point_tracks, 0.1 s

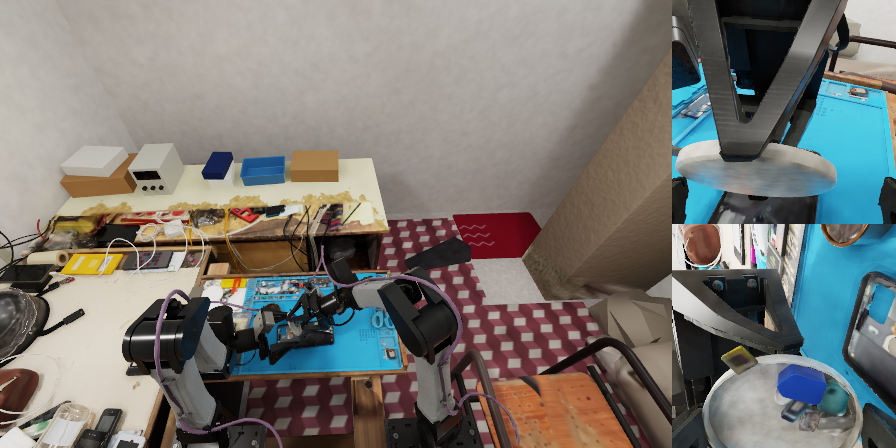R -108 271 837, -87 47 12, 40 56 73, 67. L -126 288 827, 94 -13 32, 33 63 -71, 85. Camera 888, -1 -69 -72
0: (334.9, 302.7, 0.822)
1: (289.0, 316.6, 0.805)
2: (304.6, 326.7, 0.868)
10: (244.5, 340.4, 0.788)
11: (294.4, 347.0, 0.790)
12: (286.0, 313.5, 0.864)

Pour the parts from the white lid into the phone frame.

0: (333.8, 304.0, 0.819)
1: (288.2, 319.0, 0.800)
2: (302.4, 328.4, 0.859)
10: (245.7, 337.6, 0.790)
11: (295.0, 342.5, 0.796)
12: (287.3, 311.6, 0.859)
